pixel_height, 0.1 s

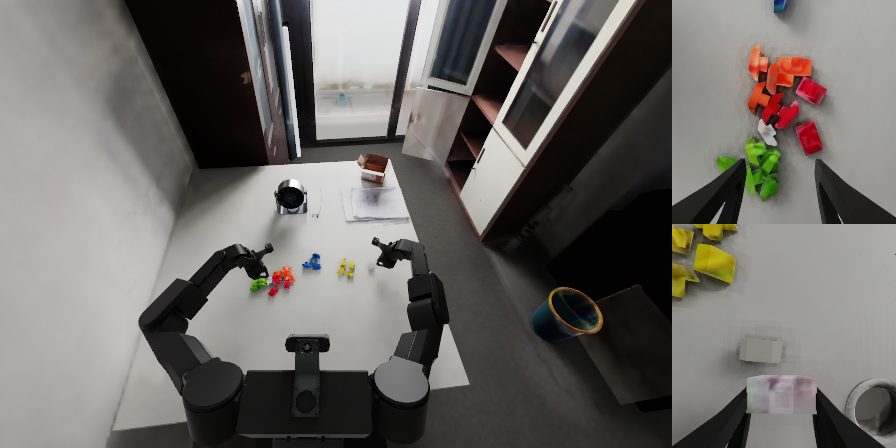R 212 1101 691, -39 89 23, 48 -1 88, 41. L -287 1042 599, 37 92 12, 53 -10 -84, 49. Camera 1158, 1 77 63, 100 -1 0

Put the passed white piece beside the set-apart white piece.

R382263030495503496495 L258273110506505508501
